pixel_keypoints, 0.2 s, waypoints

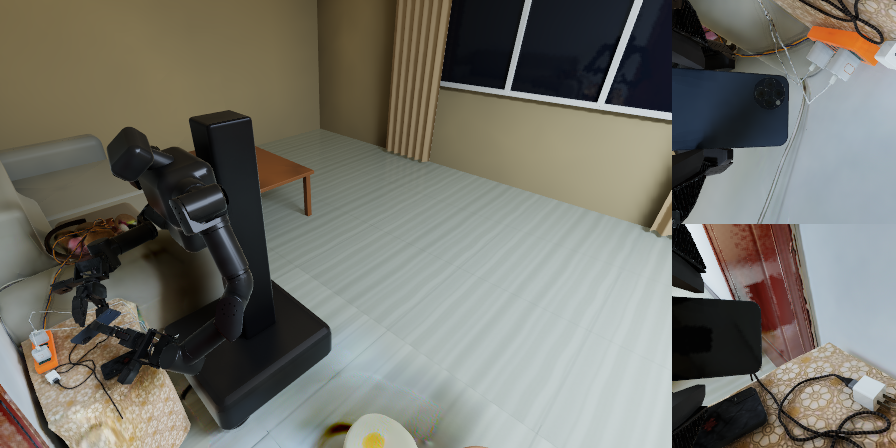R -808 354 1176, 26 87 -41, 3 42 91, 79. L -786 335 1184, -94 -30 16, -3 -41 -91, 71. Camera 1065, 0 -86 -52

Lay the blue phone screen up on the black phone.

R258608500251658516263662484 L296669500261649517270652484
